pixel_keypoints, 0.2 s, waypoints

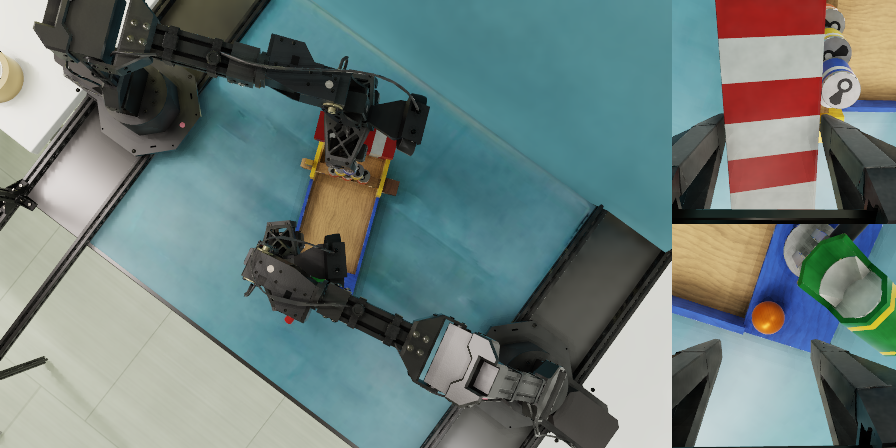R -75 78 946, 19 8 98, 7 99 -10, 45. L 37 -151 867, 18 12 98, -25 97 -7, 46. Camera 1068, 0 -6 -100

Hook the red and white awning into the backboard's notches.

R432560533458534526454589528 L510334495522378497525360493
